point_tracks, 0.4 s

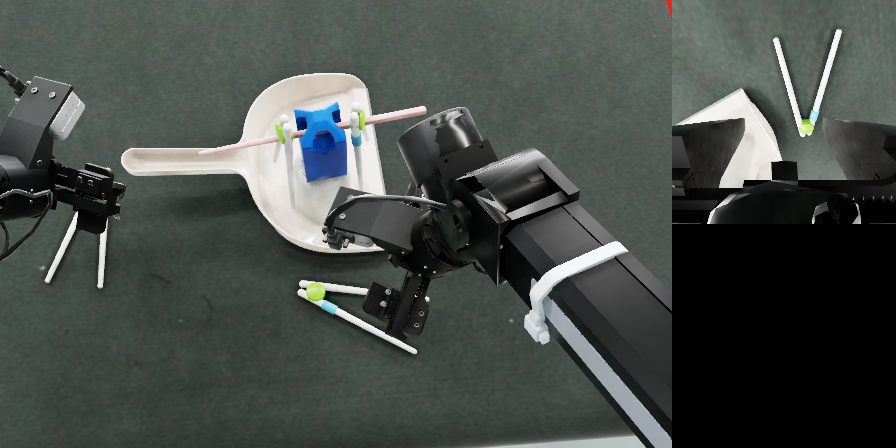R 58 48 657, -32 28 91, -37 85 -39, 71. L -248 -41 645, 33 -10 94, -92 -27 30, 59. Camera 707, 0 -33 -94
0: (446.1, 240.6, 0.548)
1: (405.5, 232.9, 0.674)
2: (376.9, 308.7, 0.639)
10: (-2.1, 190.3, 0.532)
11: (65.4, 175.2, 0.657)
12: (126.8, 194.2, 0.633)

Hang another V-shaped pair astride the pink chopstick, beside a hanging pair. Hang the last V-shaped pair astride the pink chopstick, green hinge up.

0: (412.2, 263.7, 0.541)
1: (402.8, 255.9, 0.670)
2: (376.6, 336.5, 0.639)
10: (6.6, 185.3, 0.557)
11: (43.5, 194.2, 0.681)
12: (111.9, 204.7, 0.671)
